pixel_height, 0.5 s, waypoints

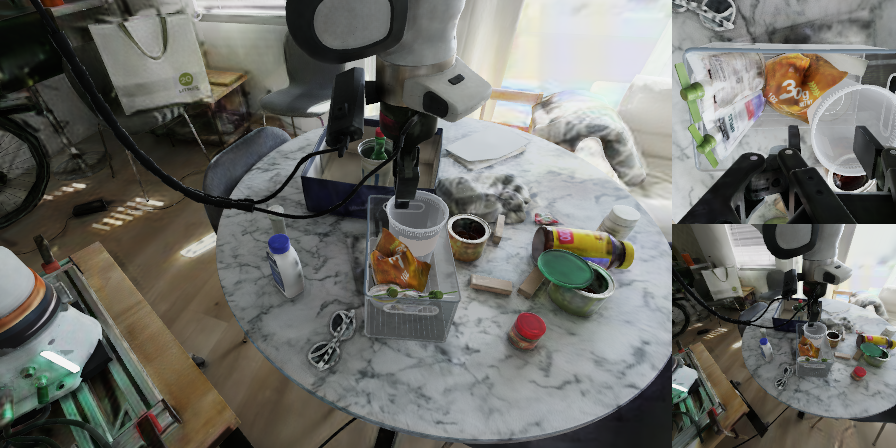R 86 337 423, 1 100 8, 9 -8 99, 45. Camera 571, -3 69 73, 100 5 0

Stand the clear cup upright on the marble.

R412193235503501501499
